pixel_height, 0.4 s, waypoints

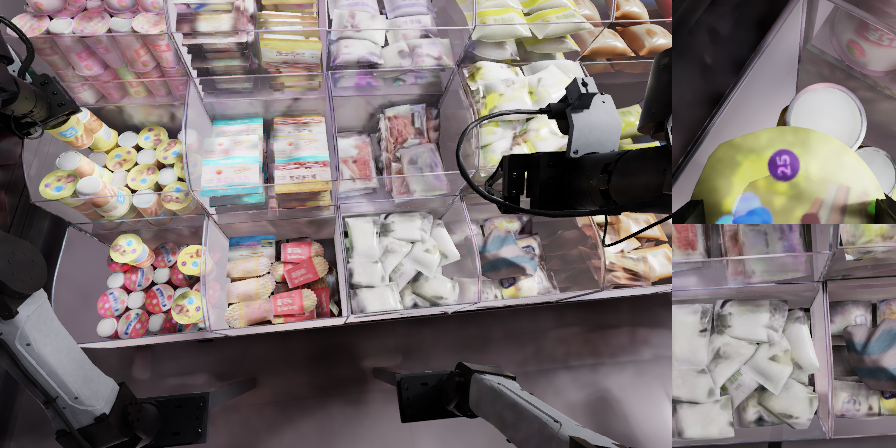R 272 349 213, -5 87 49, 100 2 6, 98. L -531 483 430, -38 80 47, 78 0 63, 61. Camera 705, 4 92 40, 100 -4 0

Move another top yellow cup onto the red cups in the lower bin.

R527184356500500500500 L036101260504520503489
